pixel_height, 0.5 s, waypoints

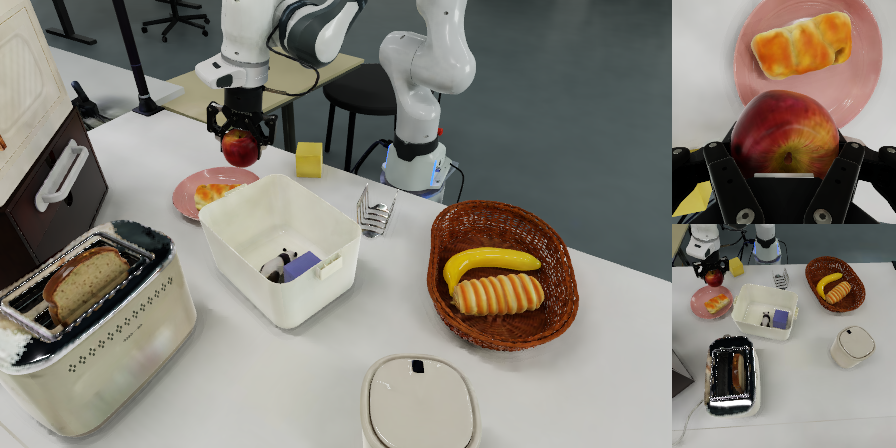R -205 517 851, -17 98 2, -98 -17 11, 75. Camera 626, 0 65 76, 100 0 0

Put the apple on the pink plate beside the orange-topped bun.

R221167065501495500459
